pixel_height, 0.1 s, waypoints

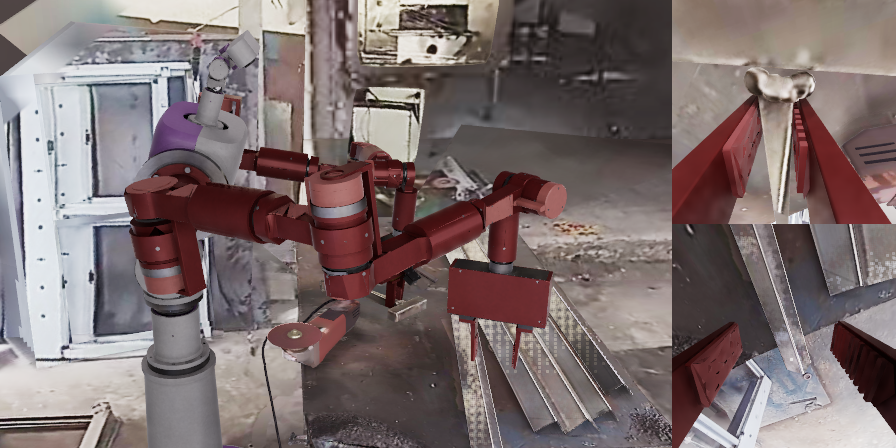R 268 672 1194, 0 100 -1, 93 0 -36, 61. L 127 761 1595, -7 100 6, -68 0 -73, 16. Base. Head 0 54. Camera 816, 0 34 94, 100 0 0

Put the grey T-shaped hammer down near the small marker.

R495355144500499499502 L394301055500500500484 B500500500 E500499
